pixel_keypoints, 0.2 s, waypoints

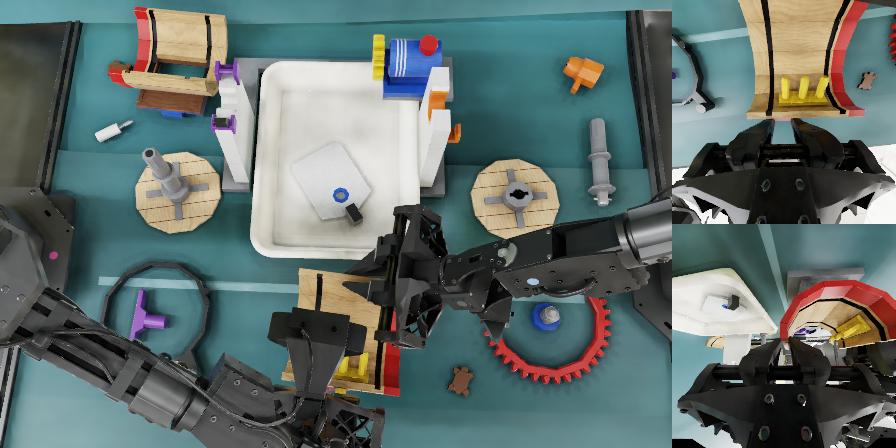R 24 66 694, -68 11 72, -18 93 -31, 8. L -24 212 687, 5 8 100, 99 13 -6, 25. Camera 785, -1 -30 -95

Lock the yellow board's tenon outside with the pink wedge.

R603576500524555504518610496 L472813496511777495458765498
